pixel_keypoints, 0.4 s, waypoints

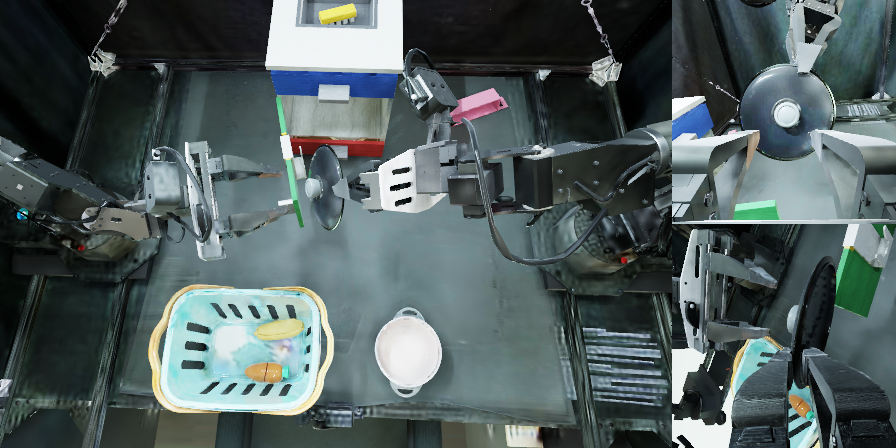R 9 -44 493, -76 -5 65, 64 -17 75, 5. L -77 -43 531, 98 -15 11, 17 97 -17, 41. Camera 777, -1 -34 -94

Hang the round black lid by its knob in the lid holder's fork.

R536377726484392744495388722 L351471500446488499439417500
